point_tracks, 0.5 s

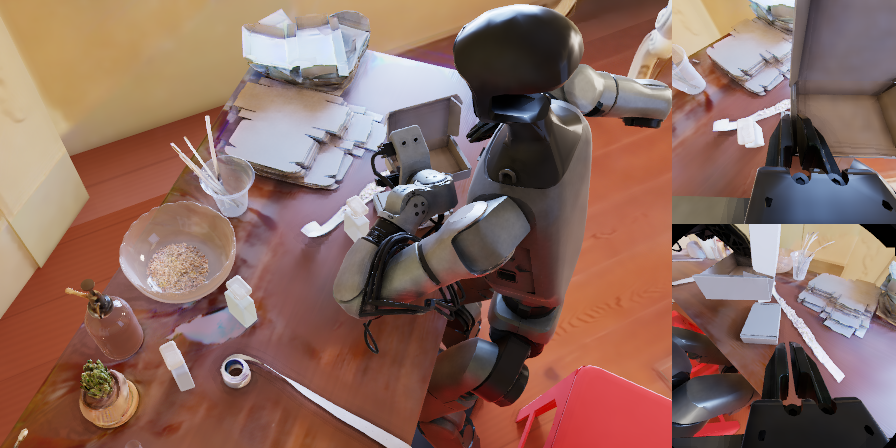R 257 -163 1229, -85 50 14, -36 -75 55, 4. L 104 -84 1122, -25 -24 94, 94 -28 17, 5. Camera 1005, 0 -59 -81
0: (530.4, 102.9, 1.213)
1: (476.1, 141.1, 1.223)
2: (470.1, 132.5, 1.236)
10: (423.0, 188.2, 1.009)
11: (404.0, 172.6, 1.124)
12: (390.1, 176.6, 1.120)

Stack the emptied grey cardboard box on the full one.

0: (530.4, 103.0, 1.213)
1: (476.0, 141.0, 1.223)
2: (470.2, 132.6, 1.236)
10: (421.0, 205.6, 1.058)
11: (400.6, 189.9, 1.172)
12: (388.8, 193.4, 1.168)
